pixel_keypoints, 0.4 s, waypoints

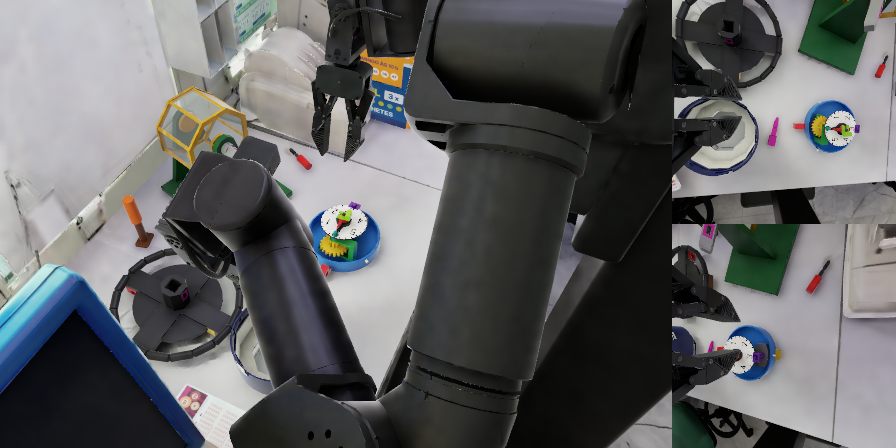R 1 -130 1001, -10 82 57, 93 28 -24, 38. L -120 86 834, 11 43 90, 91 32 -27, 21. Camera 847, 0 -64 -77

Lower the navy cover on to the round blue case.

R507295499486386499514397500 L382561501414618499393604497
